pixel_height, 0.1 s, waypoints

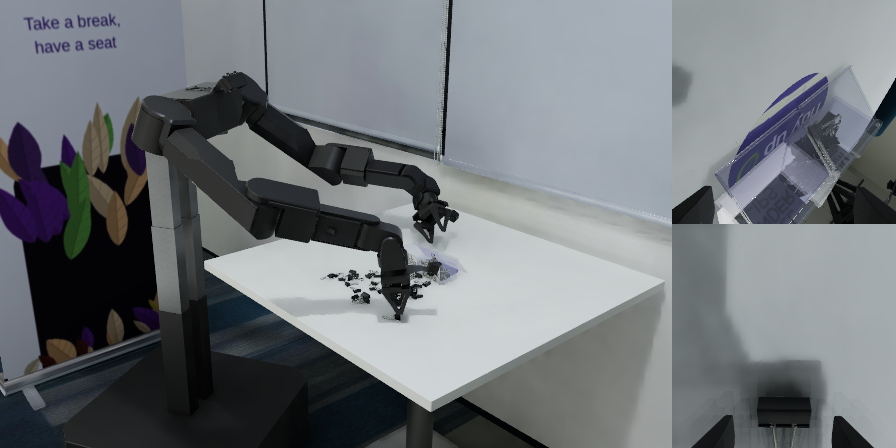R 151 768 1534, 15 99 -1, -6 -1 -100, 40. L 293 744 1950, 13 56 -82, 50 -75 -44, 60. Camera 802, 0 34 94, 100 0 0

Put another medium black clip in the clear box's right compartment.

R398308028501499502501 L436234058500500500501
